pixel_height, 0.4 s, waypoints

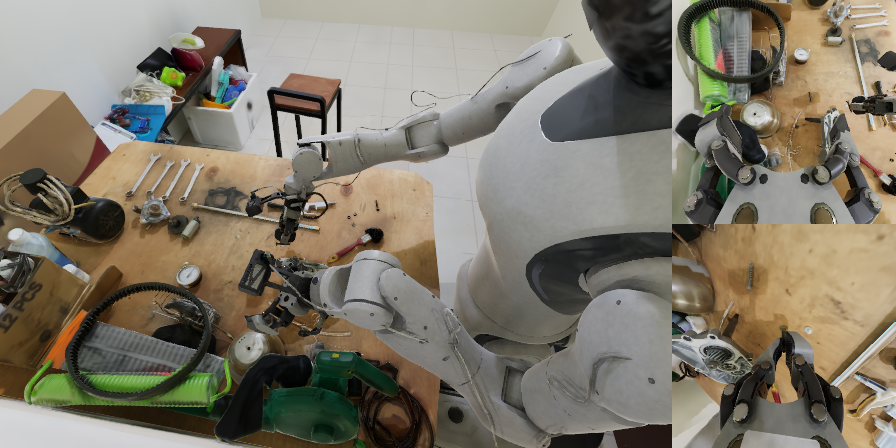R -149 762 474, -32 82 -48, -14 46 87, 4. L -141 584 241, -80 56 20, 24 -1 97, 120. Camera 812, 0 82 57, 100 0 0

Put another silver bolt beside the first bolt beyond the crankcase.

R264254048493516497496 L264294228500500500501
